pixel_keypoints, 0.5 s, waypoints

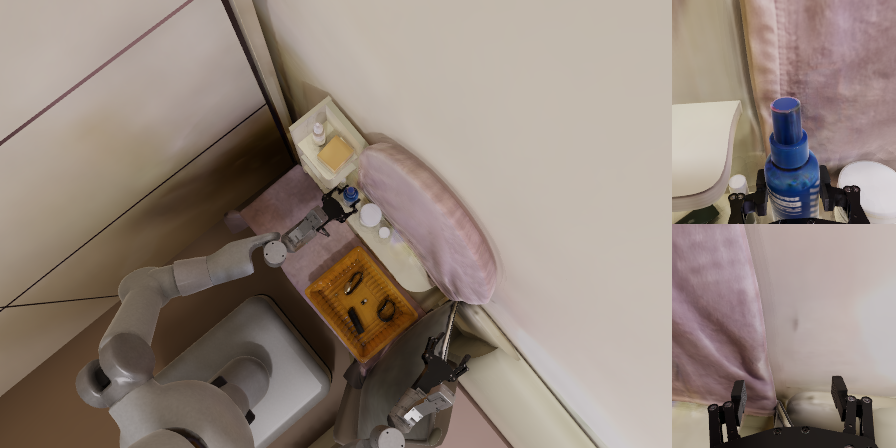R 271 292 1226, 63 -70 33, 75 66 -5, 71. L 36 -75 1419, 76 -61 24, 64 77 -8, 41. Camera 1577, 0 -10 -99

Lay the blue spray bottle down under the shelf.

L463521486500484488494475485
